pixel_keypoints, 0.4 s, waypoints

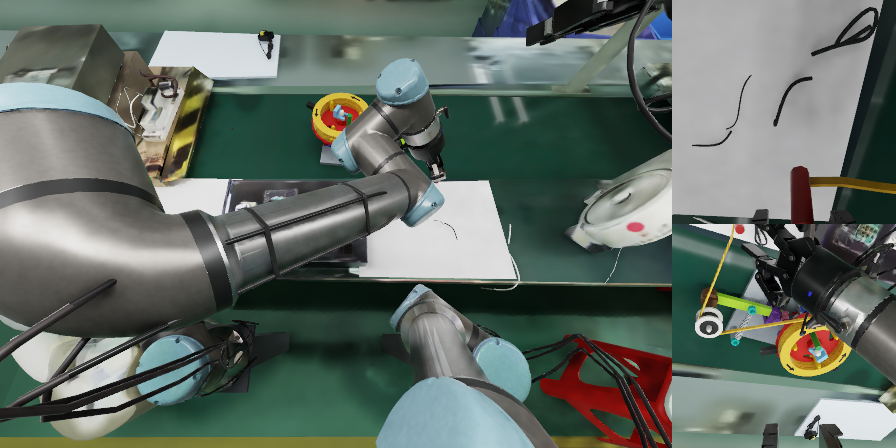R 285 -261 345, -40 -21 89, -90 29 -33, 26. L 265 -141 651, 53 28 80, -9 -92 38, 38. Camera 753, 0 -38 -93

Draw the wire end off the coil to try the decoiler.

R848135501716215499697217503 L587372457596395466602428460
